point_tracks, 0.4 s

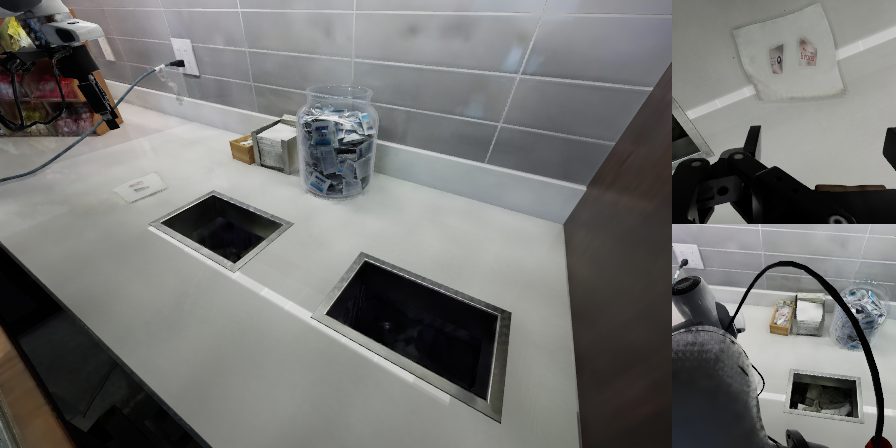R -554 -251 684, 10 74 67, -56 -51 65, 88. Camera 403, 2 -79 -61
0: (80.4, 71.0, 0.604)
1: (116.0, 130.3, 0.649)
2: (114.4, 118.6, 0.720)

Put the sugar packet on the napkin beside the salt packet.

0: (78.9, 62.2, 0.598)
1: (114.1, 123.1, 0.642)
2: (112.0, 111.9, 0.712)
